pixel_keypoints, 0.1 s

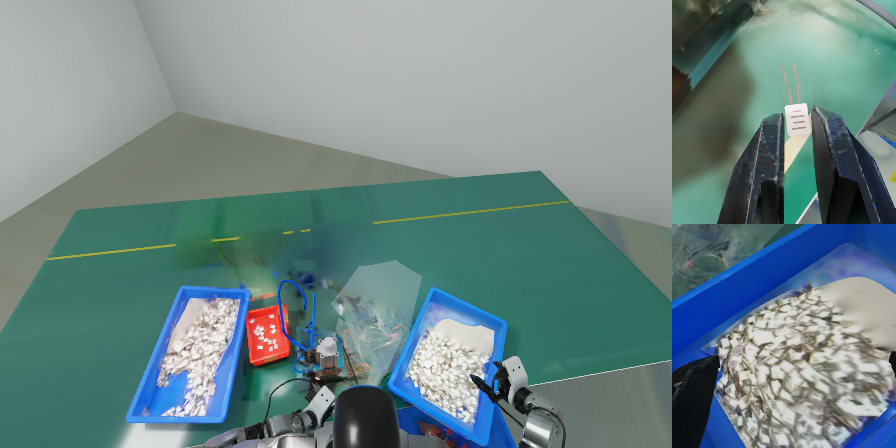R 419 412 823, -37 -14 92, 92 -21 34, 82. L -17 564 907, 52 16 84, 71 46 -53, 10. Camera 1094, 2 -67 -74

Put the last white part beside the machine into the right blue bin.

R688762500634728500661708500 L475789504502773499497765495
